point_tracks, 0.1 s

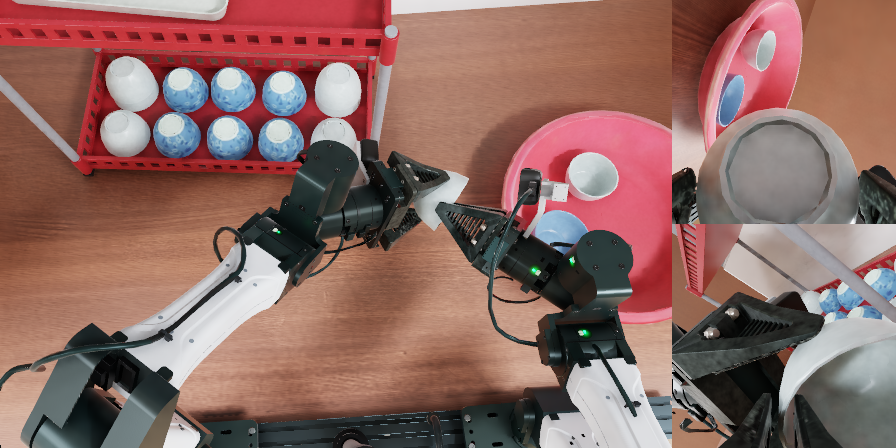R 141 -17 700, -80 -54 27, 40 -14 91, 10. L 120 -37 736, 87 -18 45, 26 -62 -74, 74. Camera 899, 0 -33 -95
0: (533.1, 263.4, 0.668)
1: (445.5, 211.6, 0.687)
2: (450.6, 208.9, 0.714)
10: (348.3, 211.1, 0.682)
11: (440.8, 171.6, 0.701)
12: (413.8, 218.2, 0.771)

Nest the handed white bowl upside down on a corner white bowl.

0: (533.1, 263.4, 0.668)
1: (444.1, 212.4, 0.680)
2: (451.8, 208.3, 0.721)
10: (348.6, 211.6, 0.682)
11: (434.9, 183.5, 0.716)
12: (419.5, 209.7, 0.756)
